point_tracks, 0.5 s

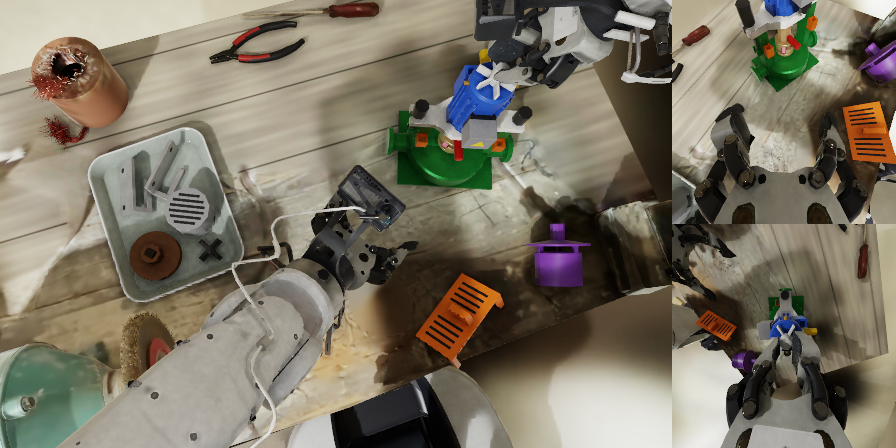R 184 -171 517, -45 16 88, 7 -97 22, 16. L 57 -8 617, 53 -51 68, 75 65 -11, 94. Camera 703, 4 -21 -98
0: (607.5, 6.7, 0.412)
1: (503.2, 83.7, 0.513)
2: (503.1, 54.2, 0.521)
10: (330.2, 270.7, 0.535)
11: (413.2, 246.8, 0.611)
12: (346.7, 190.4, 0.623)

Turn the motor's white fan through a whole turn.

0: (607.5, 6.7, 0.412)
1: (503.3, 77.2, 0.515)
2: (503.2, 60.9, 0.519)
10: (345.1, 280.0, 0.543)
11: (428.1, 253.0, 0.613)
12: (360.7, 196.5, 0.626)
